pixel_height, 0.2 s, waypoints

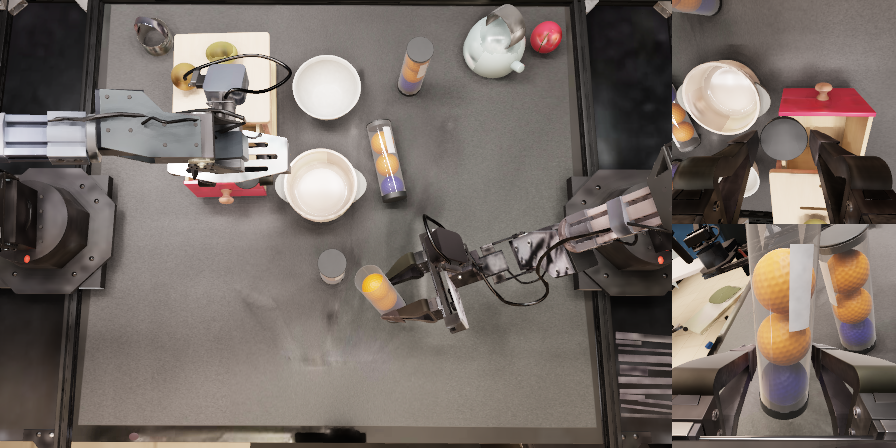R 75 856 39, -91 30 -30, -17 38 91, 41. L -124 775 212, 7 99 14, -100 7 0, 44. Camera 943, 0 98 18, 100 0 0

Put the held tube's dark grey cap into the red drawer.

R384299087490503500459 L234162158500499503456
